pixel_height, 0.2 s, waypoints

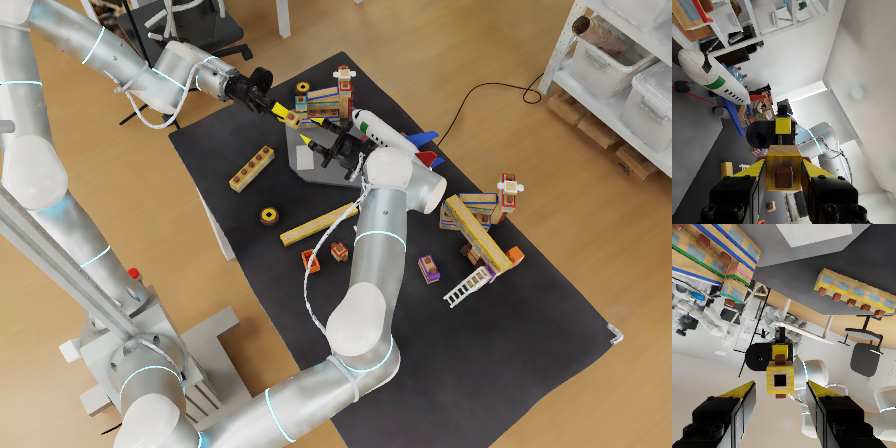R -67 1064 900, -83 0 56, -52 34 -78, 46. L -131 1065 944, 83 0 -56, -20 -94 -29, 31. Camera 1260, 0 87 50, 100 0 0

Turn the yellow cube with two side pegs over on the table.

R310130196500500500501 L286116195500500500469
